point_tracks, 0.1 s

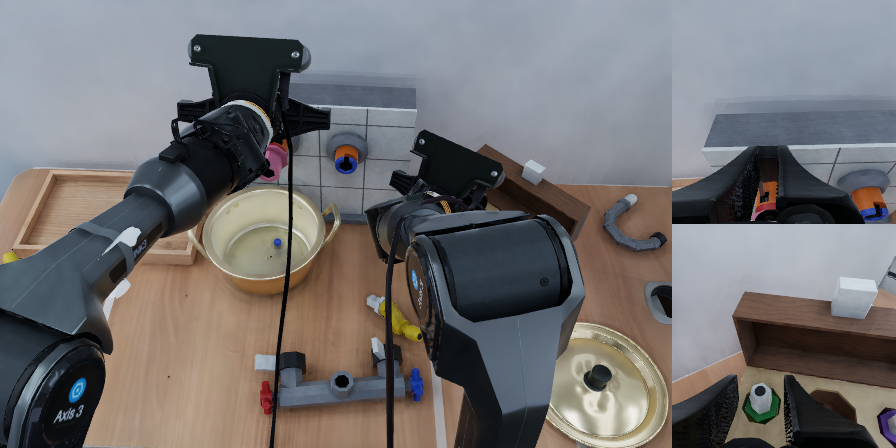R 179 -41 814, 52 -21 83, 81 45 -38, 32. L -84 -147 714, 6 -38 92, 100 6 -4, 14. Camera 702, 0 -64 -77
0: (434.1, 211.5, 0.715)
1: (450.7, 186.1, 0.824)
2: (484.5, 202.5, 0.804)
10: (245.9, 123.9, 0.603)
11: (280.1, 102.2, 0.713)
12: (251.8, 100.7, 0.715)

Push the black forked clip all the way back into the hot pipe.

0: (434.2, 211.6, 0.715)
1: (450.9, 186.3, 0.824)
2: (484.3, 202.5, 0.804)
10: (246.1, 128.1, 0.608)
11: (274.8, 105.7, 0.718)
12: (258.3, 104.8, 0.719)
